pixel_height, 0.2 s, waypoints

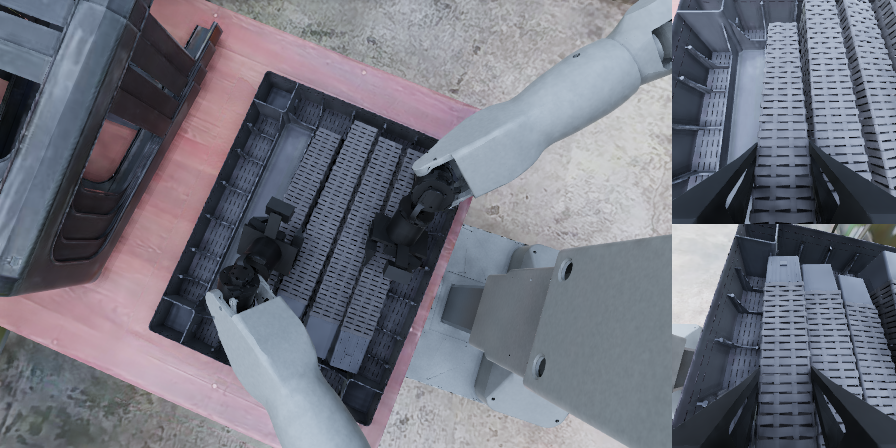R 80 887 25, -33 74 -59, -93 -15 33, 57. L -103 892 98, 26 78 56, 91 -1 -41, 57. Camera 967, -1 99 11, 100 1 0

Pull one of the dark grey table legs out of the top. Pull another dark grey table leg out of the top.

R393268164489499485483 L278220166507500499484
